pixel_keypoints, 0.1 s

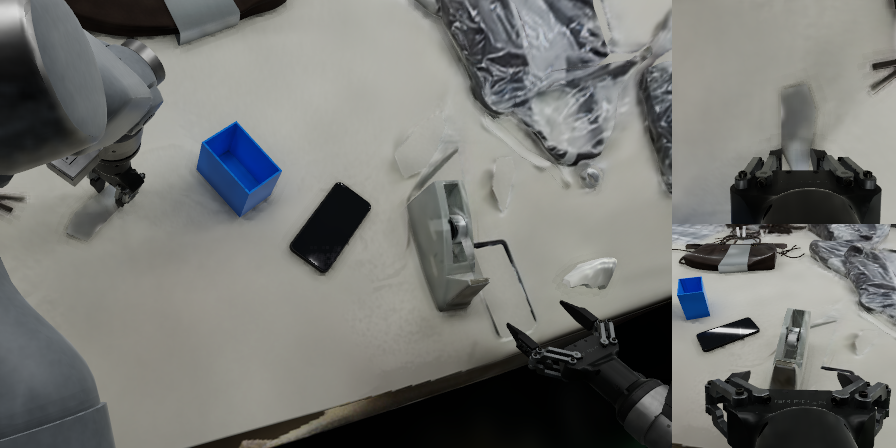R 290 128 840, -47 -50 72, 88 -25 40, 102. L -345 -40 878, -35 36 86, -80 -59 -8, 33. Camera 865, 31 -39 -87

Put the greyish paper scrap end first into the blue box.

L277404478270448483282463481
